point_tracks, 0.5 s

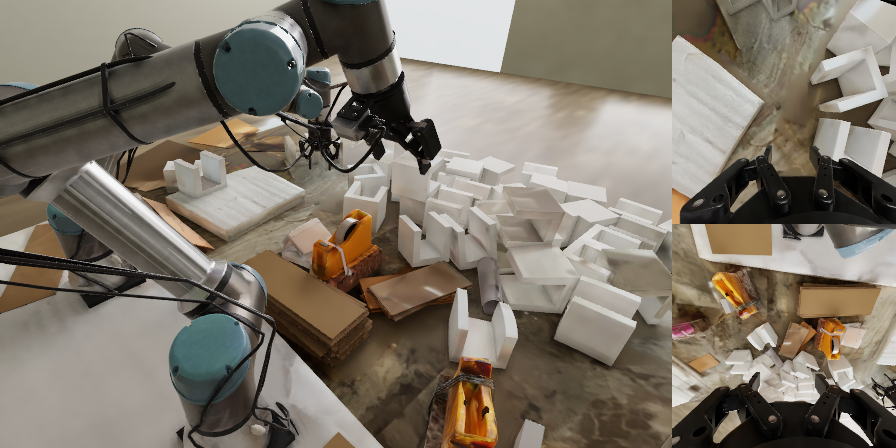R 113 -103 664, 34 56 76, -73 -35 59, 87. L -54 -198 1355, 0 84 55, 99 7 -11, 63. Camera 754, 0 -84 -54
0: (385.2, 108.0, 0.573)
1: (430.1, 171.9, 0.632)
2: (377.7, 155.5, 0.696)
10: (319.6, 133.7, 1.290)
11: (332.2, 167.8, 1.351)
12: (308.5, 166.4, 1.360)

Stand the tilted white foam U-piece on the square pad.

10: (356.1, 139.9, 1.274)
11: (366.4, 175.1, 1.329)
12: (343.5, 171.1, 1.353)
